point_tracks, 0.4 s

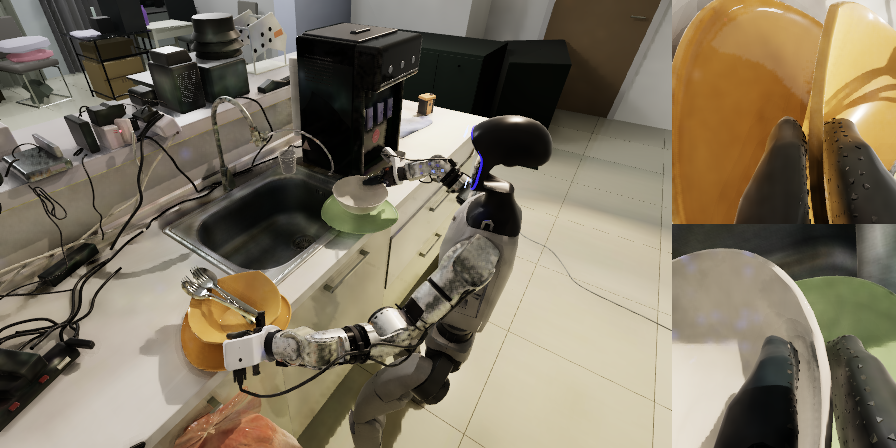R 103 -136 1171, -87 15 48, 47 -10 88, 8. L -208 234 724, -85 12 52, -11 -99 6, 7. Camera 683, 0 -80 -61
0: (403.2, 173.7, 1.114)
1: (366.0, 181.7, 1.158)
2: (369.4, 181.8, 1.183)
10: (277.6, 343.7, 0.662)
11: (231.2, 334.0, 0.725)
12: (232.4, 347.9, 0.723)

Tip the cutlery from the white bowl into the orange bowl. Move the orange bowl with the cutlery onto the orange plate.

0: (403.8, 173.8, 1.113)
1: (367.0, 182.0, 1.160)
2: (369.4, 182.0, 1.178)
10: (275.7, 341.7, 0.653)
11: (226.6, 331.8, 0.710)
12: (227.1, 342.1, 0.710)
